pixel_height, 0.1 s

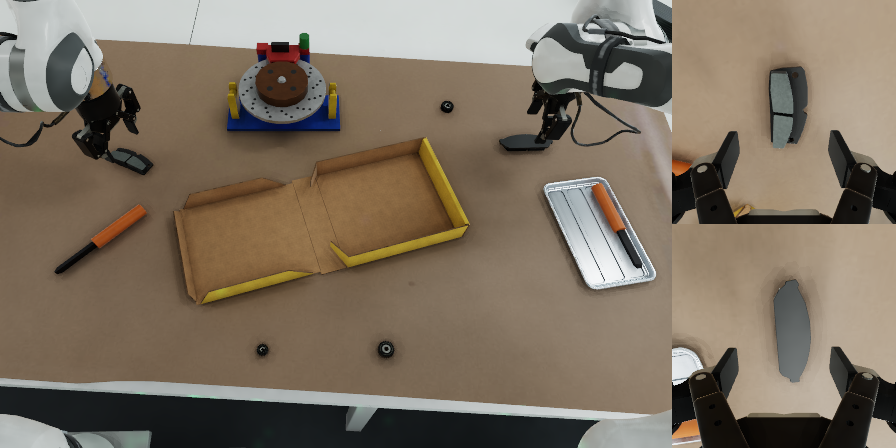R 443 759 661, 0 100 2, 0 -2 100, 74. L -395 775 601, 0 100 1, 41 -1 91, 75. Camera 837, 3 87 49, 100 -4 0

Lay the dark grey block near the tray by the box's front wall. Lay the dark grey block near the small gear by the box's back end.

R540125072498493500501 L124146060500500500501
